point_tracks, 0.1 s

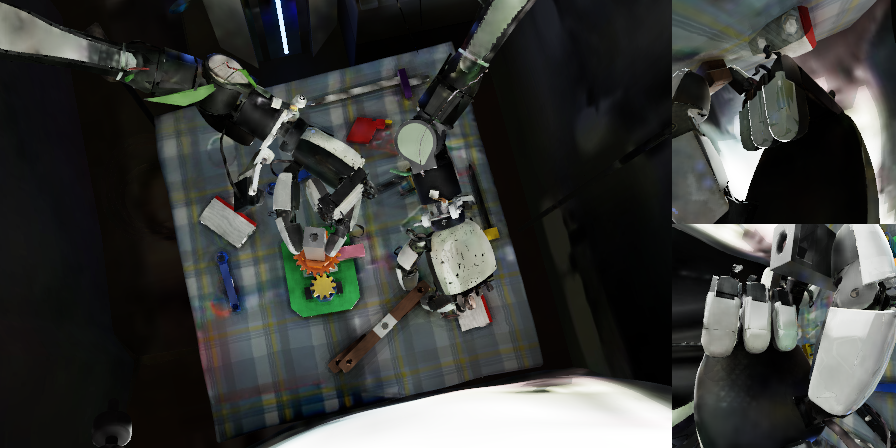R -28 29 960, -6 86 50, -100 -9 3, 24, tips 39 99 71, 40 48 77, 22 77 8, 37 76 -6, 51 75 -20. L 120 102 1087, -62 69 37, 70 70 -15, 17, tips 45 -89 66, 42 -45 68, 27 -70 9, 41 -69 -5, 55 -66 -17. Camera 1104, 0 -20 -98
0: (318.8, 162.8, 0.900)
1: (331.0, 247.5, 0.959)
2: (297.6, 244.4, 0.961)
3: (0.039, 0.099, 0.071)
4: (0.040, 0.048, 0.077)
5: (0.022, 0.077, 0.008)
6: (0.037, 0.076, -0.006)
7: (0.051, 0.075, -0.020)
10: (472.9, 237.2, 1.042)
11: (426.0, 301.9, 1.084)
12: (408.3, 284.2, 1.089)
13: (0.045, -0.089, 0.066)
14: (0.042, -0.045, 0.068)
15: (0.027, -0.070, 0.009)
16: (0.041, -0.069, -0.005)
17: (0.055, -0.066, -0.017)

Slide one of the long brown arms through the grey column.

0: (317.9, 163.8, 0.899)
1: (323.6, 248.3, 0.958)
2: (301.6, 246.0, 0.959)
10: (474.6, 236.0, 1.033)
11: (423.6, 297.6, 1.076)
12: (413.4, 287.4, 1.079)
14: (0.042, -0.044, 0.068)
